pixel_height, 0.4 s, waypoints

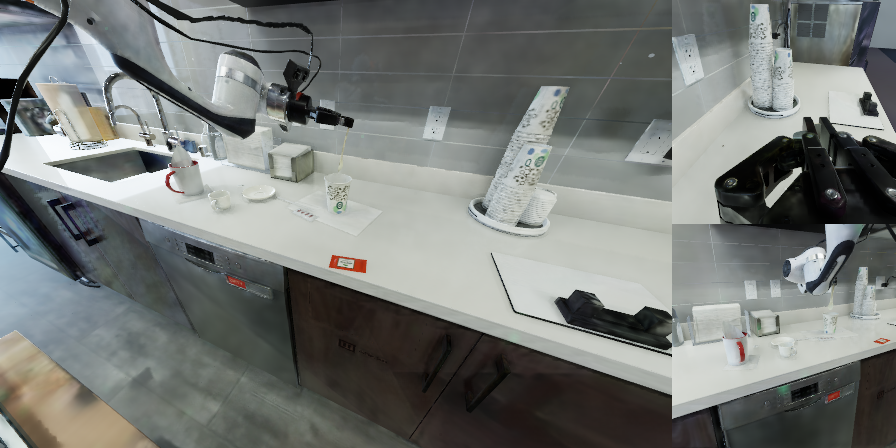R 39 79 656, 98 18 -12, -12 -1 -99, 11. Camera 359, 2 53 85, 100 -4 0

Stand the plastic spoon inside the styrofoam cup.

R345148210500500500489
